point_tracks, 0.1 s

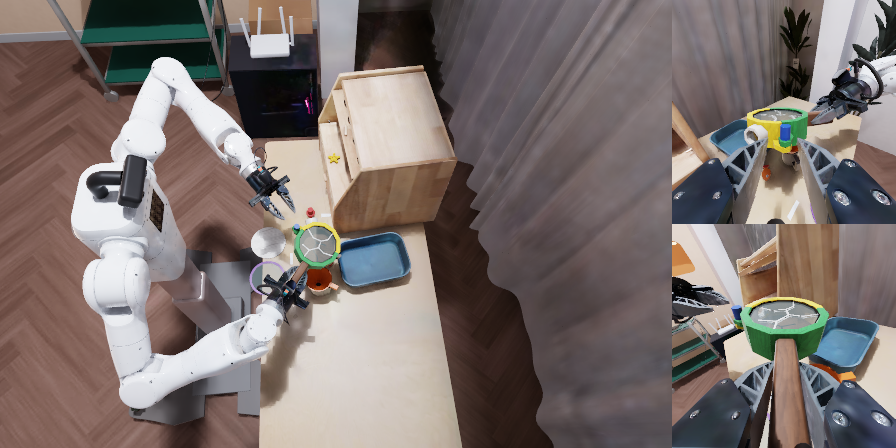R -112 149 1308, 36 -59 72, 83 55 4, 24. L -153 -31 1328, 62 78 -4, -75 57 -33, 33. Camera 1431, 1 -46 -89
0: (281.3, 301.4, 1.221)
1: (293.1, 269.0, 1.307)
2: (305.2, 276.9, 1.309)
10: (262.7, 183.5, 1.333)
11: (279.7, 218.7, 1.319)
12: (293.2, 209.0, 1.337)

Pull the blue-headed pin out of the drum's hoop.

0: (281.4, 300.5, 1.225)
1: (296.1, 269.7, 1.310)
2: (301.6, 273.3, 1.311)
10: (262.6, 183.1, 1.331)
11: (279.5, 218.4, 1.317)
12: (293.4, 208.4, 1.335)
